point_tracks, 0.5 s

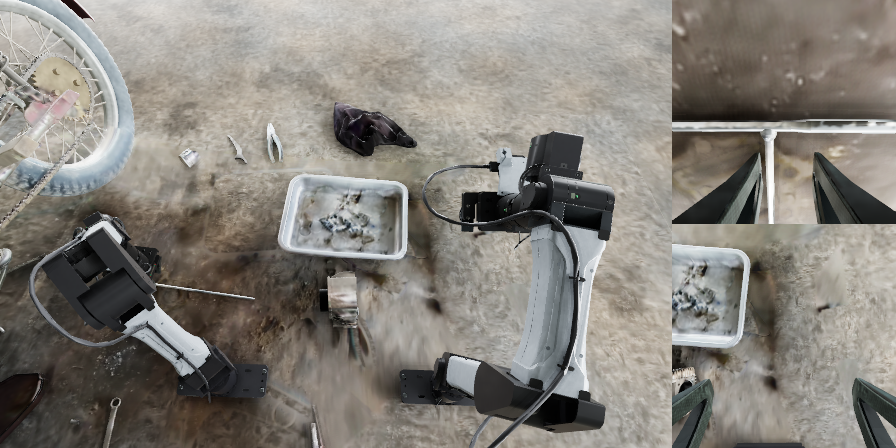R 292 -17 655, 2 3 100, 100 2 -2, 98. L -490 145 921, -1 49 87, 12 -87 49, 37. Camera 884, -1 -51 -86
0: (522.3, 210.8, 0.535)
1: (458.0, 214.2, 0.656)
2: (520.5, 215.6, 0.654)
10: (130.4, 260.4, 0.816)
11: (157.1, 268.4, 0.935)
12: (149.1, 288.3, 0.907)

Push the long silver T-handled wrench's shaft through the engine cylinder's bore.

0: (522.4, 210.8, 0.535)
1: (458.0, 214.2, 0.656)
2: (520.5, 215.6, 0.654)
10: (135.1, 264.9, 0.825)
11: (162.2, 273.8, 0.942)
12: (153.7, 293.2, 0.913)
